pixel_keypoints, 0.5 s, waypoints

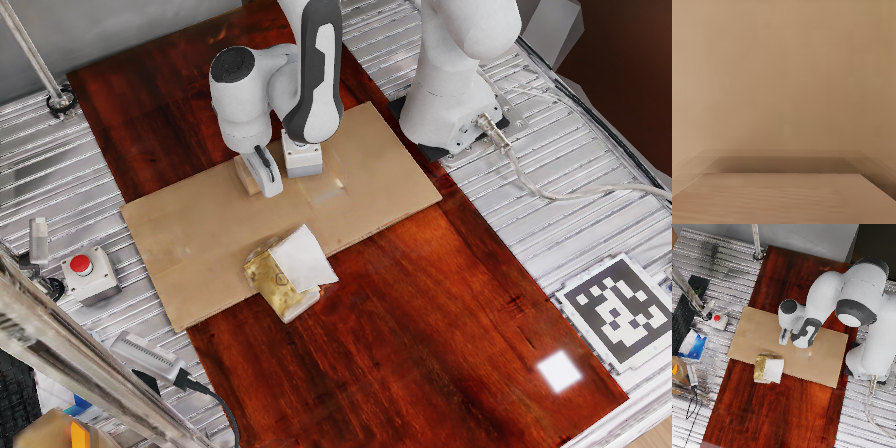R -160 -109 1104, -1 48 88, -49 -77 41, 58. Camera 975, 2 -48 -88

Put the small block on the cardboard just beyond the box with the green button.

R414363501425429509417409494
